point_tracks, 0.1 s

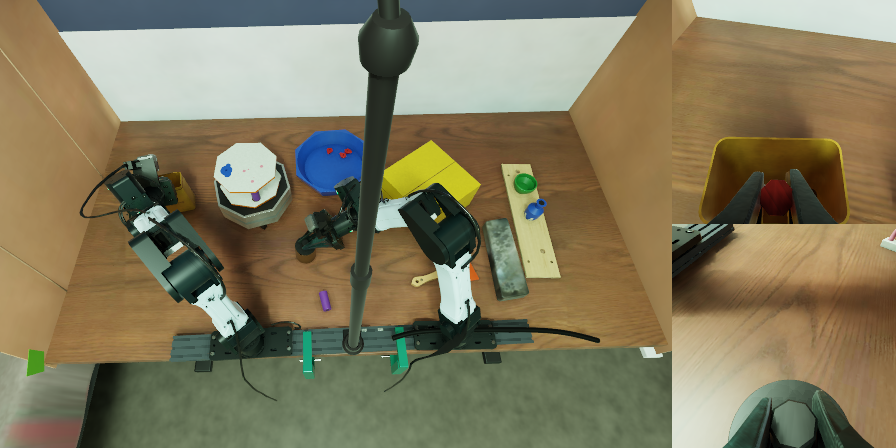R -80 51 1013, -85 48 21, -36 -83 43, 19. L -468 -114 1011, -19 -51 84, 98 -18 11, 12. Camera 992, 0 -47 -88
0: (344.4, 221.4, 0.987)
1: (308.3, 249.2, 1.004)
2: (303.6, 236.8, 1.021)
10: (150.7, 201.7, 0.910)
11: (166.7, 180.1, 1.013)
12: (154.5, 182.2, 1.009)

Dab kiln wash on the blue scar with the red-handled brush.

0: (345.2, 222.3, 0.993)
1: (308.4, 246.8, 1.016)
2: (306.1, 240.5, 1.025)
10: (151.0, 202.2, 0.914)
11: (165.1, 181.4, 1.017)
12: (157.4, 182.8, 1.015)
